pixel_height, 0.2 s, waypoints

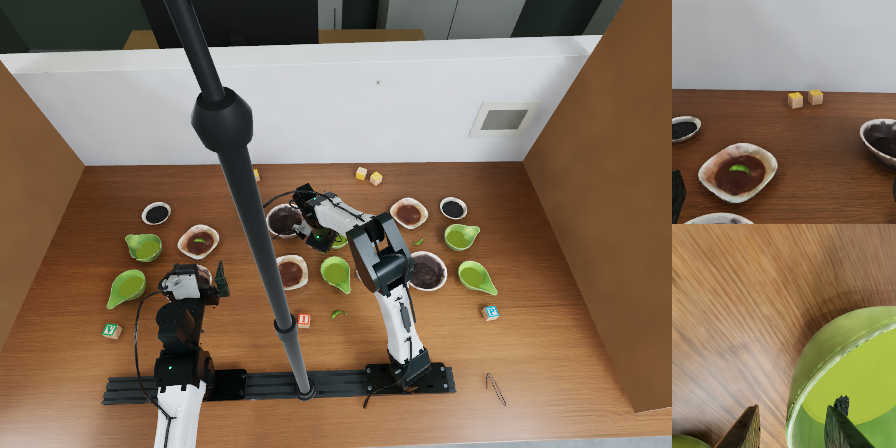R -10 944 564, 10 97 21, 45 -23 86, 24. L -319 804 406, -6 8 99, 100 -2 7, 101. Camera 995, 2 83 56, 100 -2 0

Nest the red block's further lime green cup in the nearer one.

R330245042498500499500 L199267191
